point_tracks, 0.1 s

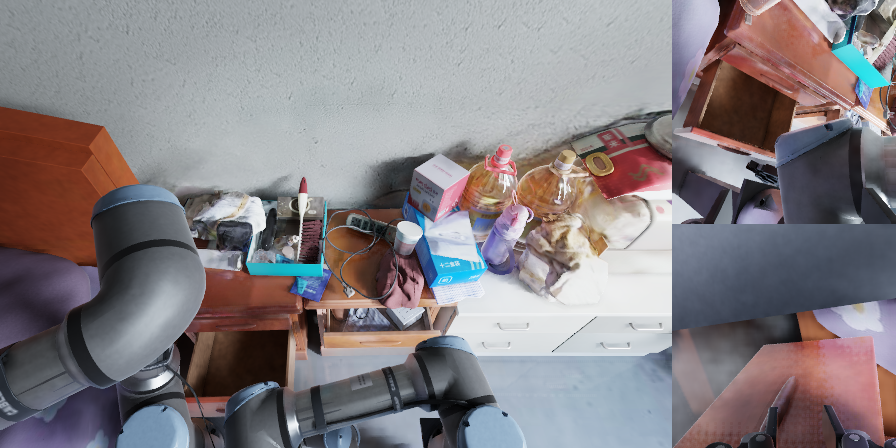R -265 581 1034, -90 9 42, -34 -75 -56, 34. L -537 290 631, 51 15 85, 73 -60 -33, 88. Camera 1299, -2 -64 -77
0: (280.6, 425.5, 0.983)
1: (251.2, 423.3, 1.049)
2: (242.4, 415.3, 1.019)
10: (-57.5, 402.6, 0.529)
11: (53.4, 370.2, 0.613)
12: (26.7, 396.7, 0.648)

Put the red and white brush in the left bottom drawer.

0: (281.3, 415.5, 0.970)
1: (253.5, 422.9, 1.030)
2: (242.7, 414.2, 1.005)
10: (-57.5, 402.6, 0.529)
11: (53.4, 370.3, 0.613)
12: (26.6, 396.8, 0.648)
